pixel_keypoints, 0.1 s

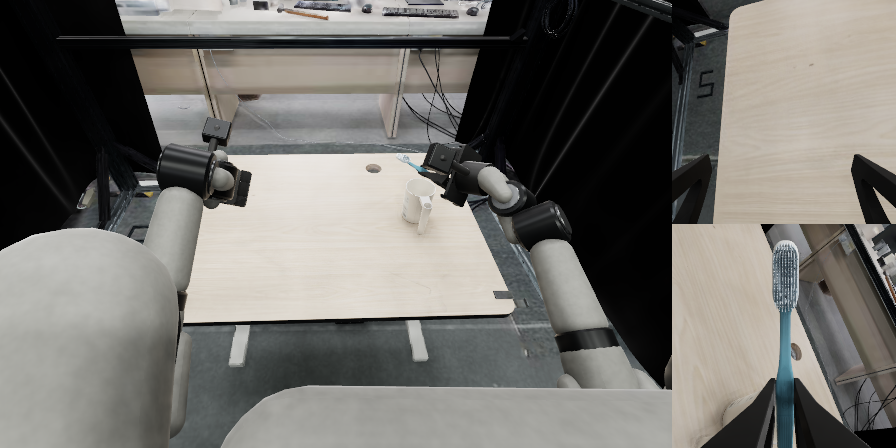R 181 -108 674, -59 -24 77, 35 -94 -3, 11. L -240 -79 667, -18 -5 98, 96 19 19, 89. Base. Camera 627, 1 -70 -72

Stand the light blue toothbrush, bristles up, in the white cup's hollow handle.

R649432505592422498596408500 B500500500
